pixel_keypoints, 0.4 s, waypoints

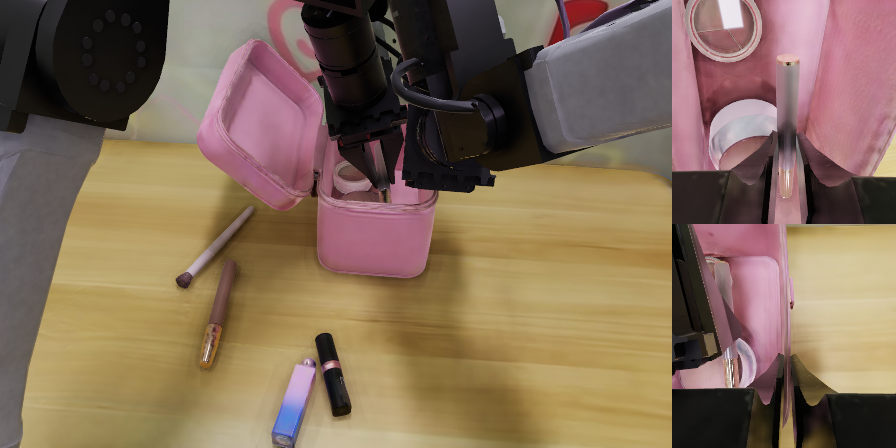R 102 -54 586, 8 -13 99, 99 8 -7, 5. L 50 -58 635, 26 52 81, 96 -21 -18, 13. Camera 458, 1 -74 -67

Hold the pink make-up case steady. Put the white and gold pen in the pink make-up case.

R613429500590420500609423500 L540353558573427563557435560
